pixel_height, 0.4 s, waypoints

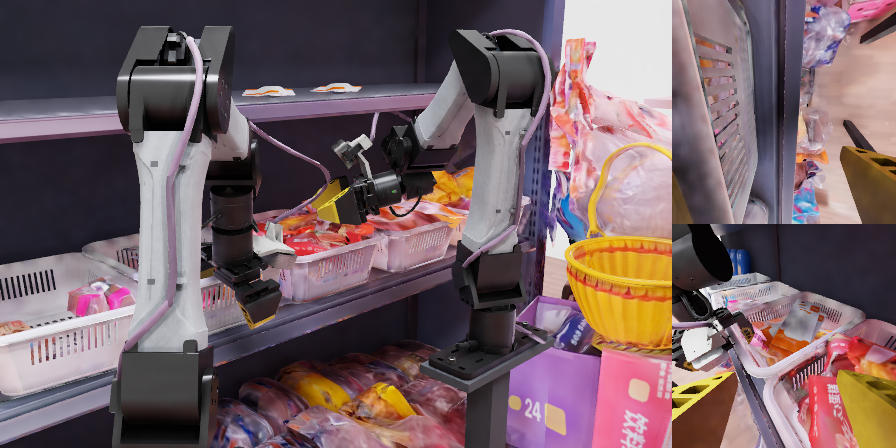R -26 242 1073, -96 23 -16, -16 2 99, 80. L -151 355 911, -5 98 22, 69 19 -70, 94. Camera 412, 0 25 97, 100 0 0

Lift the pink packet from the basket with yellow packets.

R321207169500500500501 L236304059500502499501
